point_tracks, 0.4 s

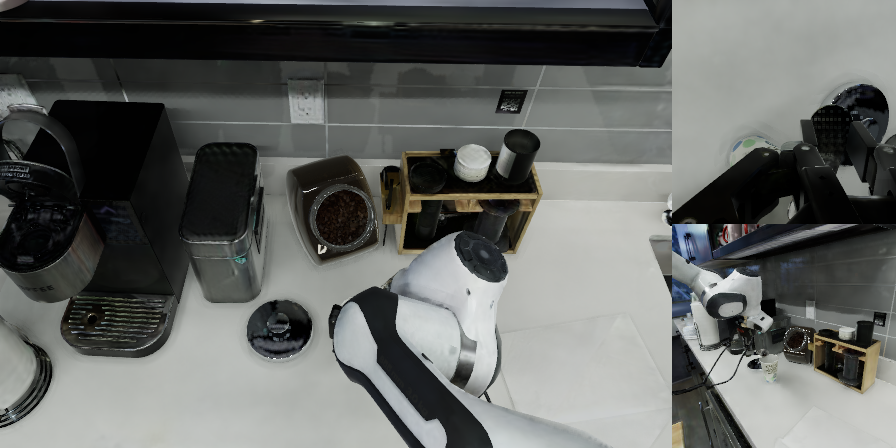R 18 198 859, -41 48 77, -86 -49 -15, 27. Camera 972, 0 -61 -79
0: (383.9, 324.0, 0.766)
1: (360.1, 356.6, 0.862)
2: (334.6, 343.1, 0.855)

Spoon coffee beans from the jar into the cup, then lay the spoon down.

0: (418.1, 306.6, 0.788)
1: (362.0, 339.8, 0.856)
2: (353.6, 331.7, 0.850)
